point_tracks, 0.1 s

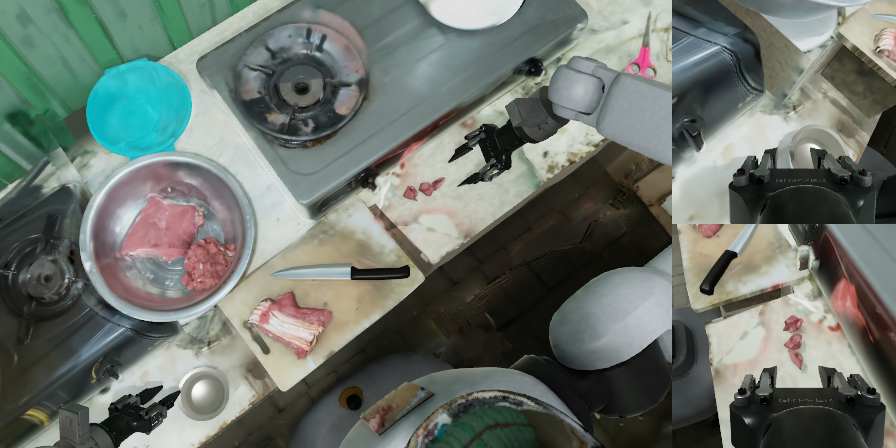R 233 -100 1292, -55 39 74, -30 -92 26, 49. L -320 317 1273, 42 -26 87, 91 13 -40, 40. Camera 1386, 0 -27 -96
0: (502.4, 142.4, 1.203)
1: (463.1, 188.4, 1.283)
2: (450.7, 156.2, 1.301)
10: (123.4, 423.5, 1.169)
11: (180.6, 394.7, 1.261)
12: (155.0, 387.4, 1.285)

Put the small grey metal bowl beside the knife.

0: (502.4, 141.3, 1.203)
1: (463.0, 187.5, 1.283)
2: (450.5, 155.0, 1.301)
10: (123.2, 423.1, 1.169)
11: (180.3, 394.4, 1.261)
12: (155.0, 387.2, 1.285)
